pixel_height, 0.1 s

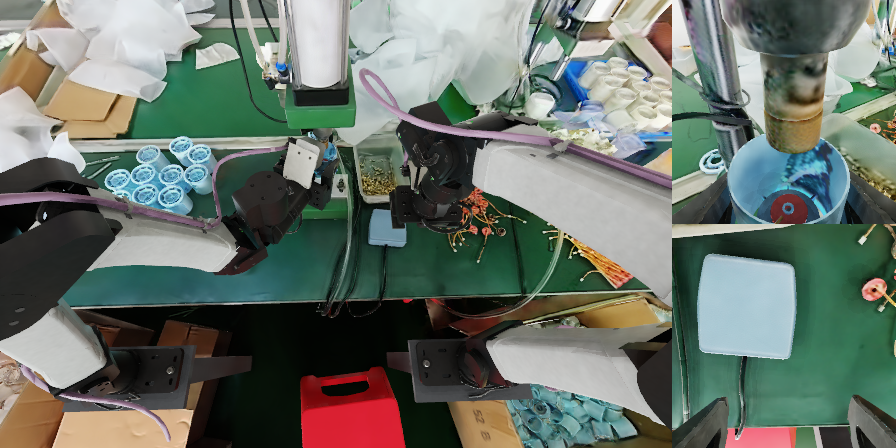R 154 488 229, 0 100 8, 100 0 2, 60. L -23 445 343, 48 12 87, 88 1 -48, 51. Camera 604, 1 91 42, 100 -1 0

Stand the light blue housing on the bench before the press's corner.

R414222115500500500501 L322155170501500499492
